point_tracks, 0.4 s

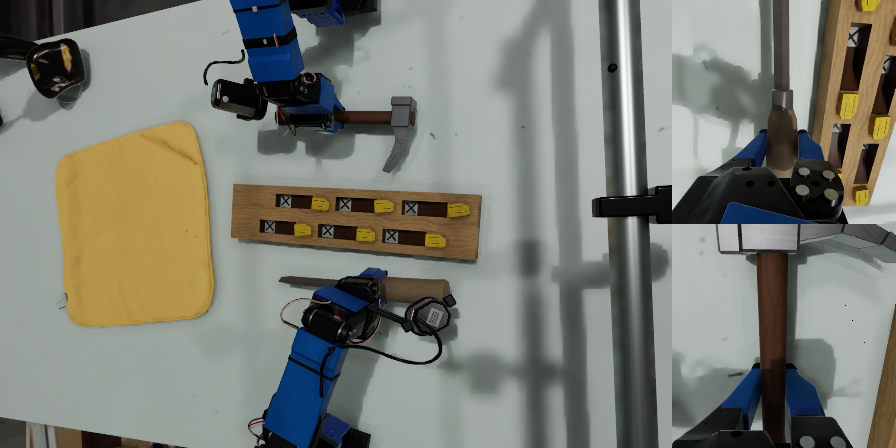R -2 -143 708, 38 2 92, -8 100 2, 17. L 54 83 665, 41 -9 91, -2 -100 -9, 29. Camera 699, -38 1 -93
0: (295.0, 101.0, 0.598)
1: (335.4, 108.6, 0.708)
2: (333.3, 134.7, 0.709)
10: (341.1, 309.7, 0.556)
11: (377.4, 269.3, 0.663)
12: (377.7, 305.8, 0.667)

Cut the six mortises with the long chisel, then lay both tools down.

0: (295.2, 101.2, 0.597)
1: (335.0, 114.6, 0.708)
2: (333.9, 129.0, 0.708)
10: (341.0, 309.0, 0.575)
11: (375.1, 285.3, 0.685)
12: (374.4, 300.0, 0.686)
